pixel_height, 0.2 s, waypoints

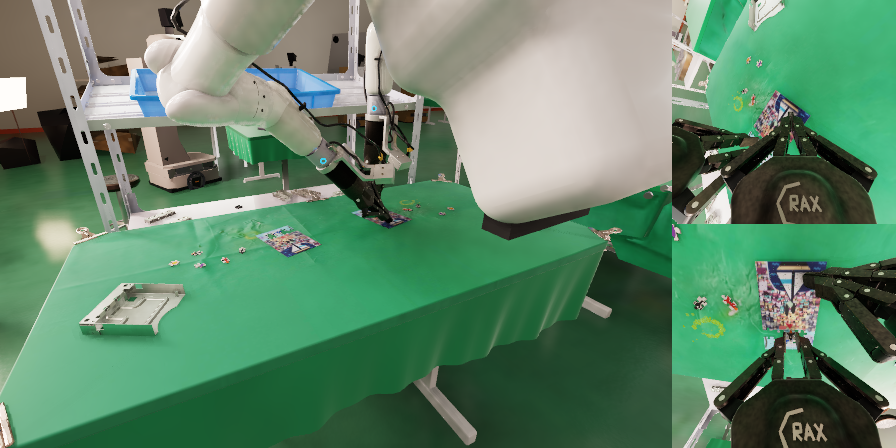R 107 356 947, -1 100 1, -75 0 -67, 17. L 144 366 865, 63 71 32, -14 50 -85, 0. Camera 381, 0 40 92, 100 0 0

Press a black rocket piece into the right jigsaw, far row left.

R368206022500502500487 L388219015
